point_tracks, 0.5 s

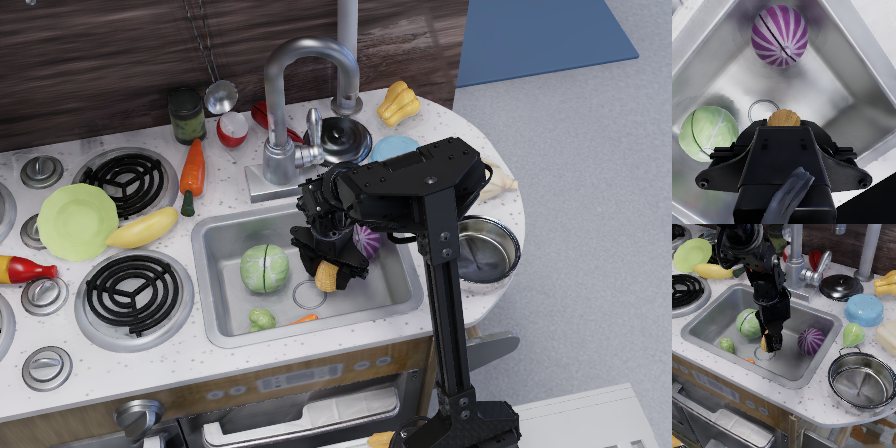R -8 56 1030, 1 56 83, 87 41 -29, 30. Camera 862, 0 -60 -80
0: (327.5, 214.0, 0.931)
1: (311.7, 261.9, 1.037)
2: (347.9, 279.6, 1.023)

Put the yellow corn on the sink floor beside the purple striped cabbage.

0: (349.2, 225.1, 0.950)
1: (335.8, 270.8, 1.057)
2: (365.5, 287.3, 1.043)
